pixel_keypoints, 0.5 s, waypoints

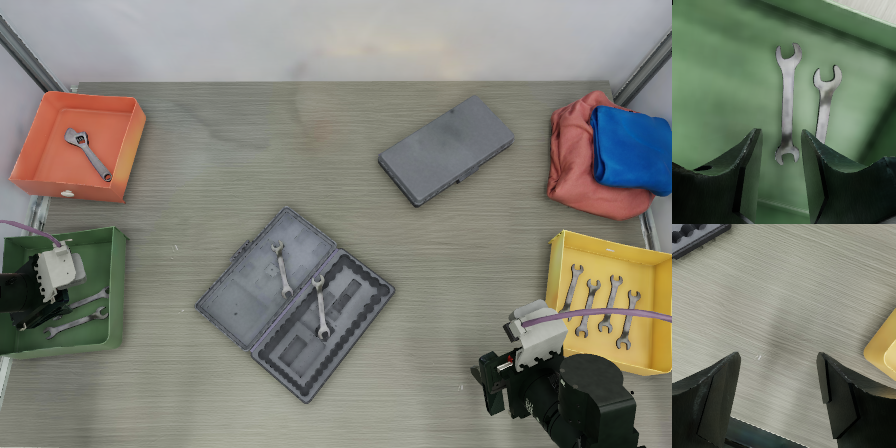R 233 195 703, -28 -39 88, 93 -35 14, 61. L -457 127 836, 46 8 88, 42 86 -30, 32. Camera 863, 0 -37 -93

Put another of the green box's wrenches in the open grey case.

R719799500636722500689687501 L172610535248630527243594528
